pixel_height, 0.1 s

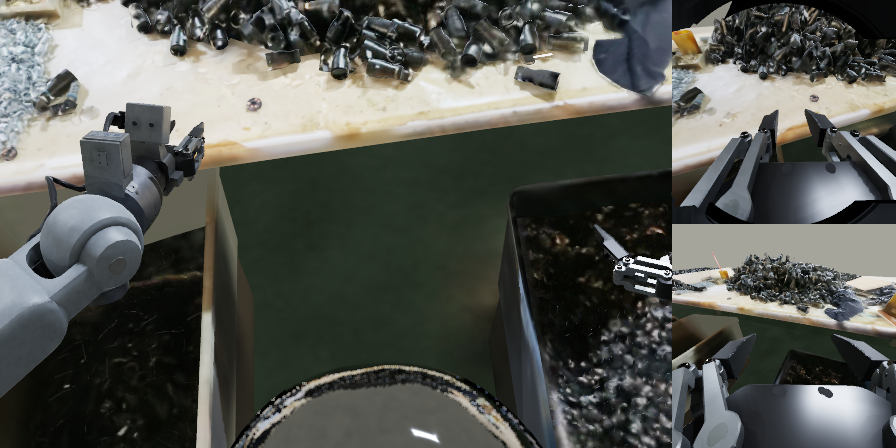R 277 751 447, -37 28 88, 92 -1 39, 98. L -253 792 623, 13 48 87, 99 0 -15, 39. Camera 854, -6 86 51, 100 7 0

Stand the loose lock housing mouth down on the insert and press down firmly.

L150147074507506499501
